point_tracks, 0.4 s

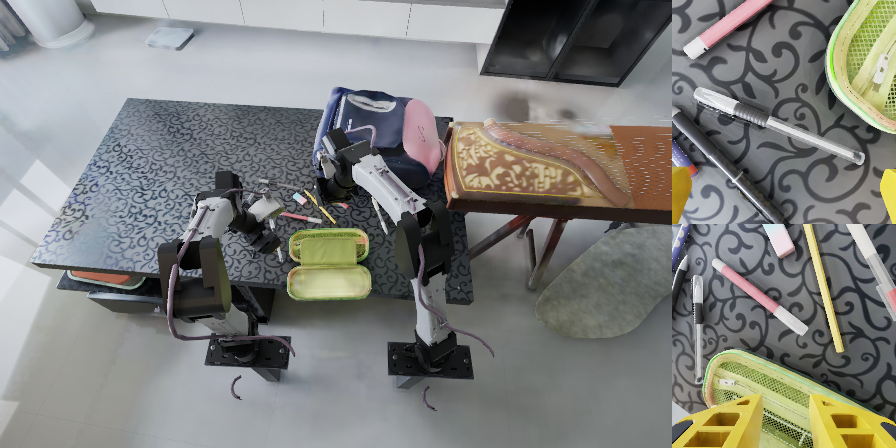R -24 -64 969, -34 35 87, 89 -18 42, 23. L -198 20 986, 35 26 90, 63 64 -43, 94. Camera 936, -1 -52 -86
0: (342.9, 180.9, 0.865)
1: (320.1, 201.9, 0.960)
2: (334.2, 199.6, 0.978)
10: (239.9, 219.8, 0.878)
11: (276.7, 244.8, 0.961)
12: (254.8, 218.4, 1.010)

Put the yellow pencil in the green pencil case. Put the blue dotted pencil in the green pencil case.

0: (332.1, 176.4, 0.905)
1: (315.9, 197.4, 1.007)
2: (328.7, 192.1, 1.023)
10: (244.3, 197.0, 0.904)
11: (275.0, 223.5, 1.000)
12: (243.4, 207.1, 1.031)
